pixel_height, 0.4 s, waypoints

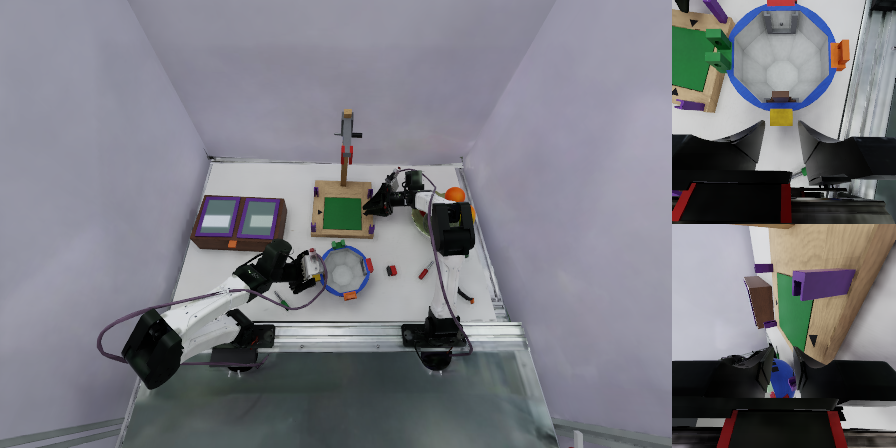R 138 895 587, -91 37 20, 38 93 -1, 34. L -64 877 305, 77 59 22, 21 9 -97, 56. Camera 973, 1 87 50, 100 -2 0

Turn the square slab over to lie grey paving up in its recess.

R368208078500500500499 L315275092501499498501
